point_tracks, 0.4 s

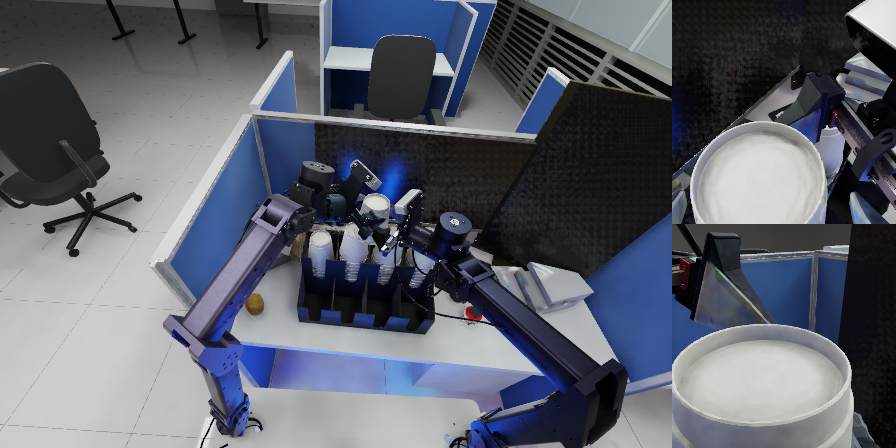R 98 -20 670, -78 -47 42, 63 -55 55, 72. L 82 -37 639, 80 -5 60, 48 64 -59, 80. Camera 869, 3 -68 -74
0: (420.4, 239.8, 0.619)
1: (365.2, 226.2, 0.644)
2: (385.8, 206.2, 0.695)
10: (329.1, 209.1, 0.568)
11: (383.4, 222.0, 0.610)
12: (359.6, 195.9, 0.669)

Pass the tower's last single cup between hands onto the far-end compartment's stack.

0: (444.1, 246.0, 0.609)
1: (391.8, 222.9, 0.654)
2: (415.4, 208.6, 0.692)
10: (282.8, 225.3, 0.532)
11: (345.0, 238.0, 0.571)
12: (322.1, 206.9, 0.634)
